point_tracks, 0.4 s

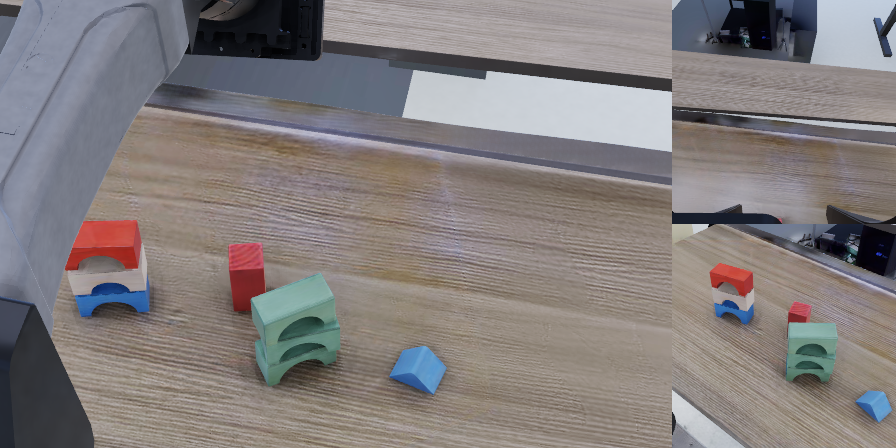R -64 -126 765, 10 -16 98, 99 7 -9, 73. Camera 764, 0 -65 -76
0: (208.5, 45.8, 0.647)
1: (180.9, 42.5, 0.770)
2: (311.0, 49.2, 0.761)

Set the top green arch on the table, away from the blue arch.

0: (281.2, 206.3, 0.664)
1: (218.6, 250.4, 0.778)
2: (336.6, 198.5, 0.788)
